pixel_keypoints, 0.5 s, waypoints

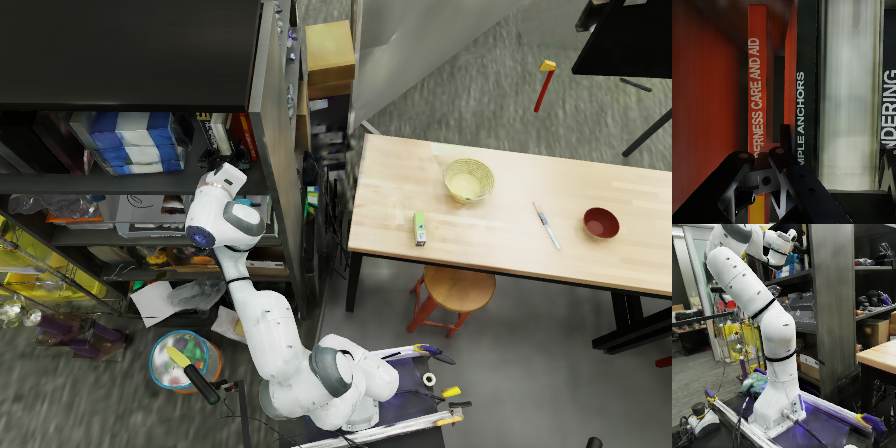R -291 -223 1192, 4 -75 67, -100 -4 1, 50. Camera 1564, 1 -45 -89

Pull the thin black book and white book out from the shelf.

R380414441396370446384369445
